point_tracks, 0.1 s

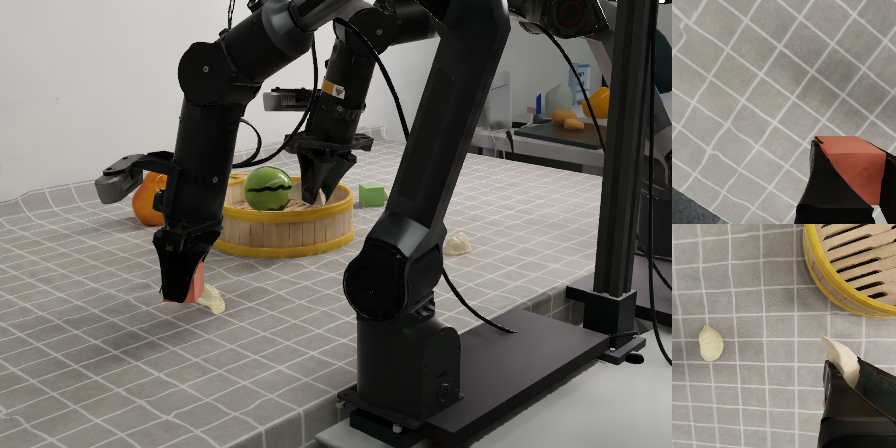R -27 -41 1165, -26 90 35, 69 -9 72, 16. L -163 61 926, -23 93 30, 13 -28 95, 28. Camera 401, 0 -96 -28
0: (338.9, 105.1, 1.123)
1: (305.3, 193.1, 1.152)
2: (325.0, 191.4, 1.178)
10: (199.7, 173.2, 0.889)
11: (185.6, 274.6, 0.949)
12: (171.8, 290.7, 0.903)

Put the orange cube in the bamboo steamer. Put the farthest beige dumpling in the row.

0: (328.4, 131.9, 1.114)
1: (299.6, 219.4, 1.149)
2: (310.6, 218.1, 1.164)
10: (199.5, 173.2, 0.889)
11: (181.5, 279.2, 0.935)
12: (175.8, 285.8, 0.916)
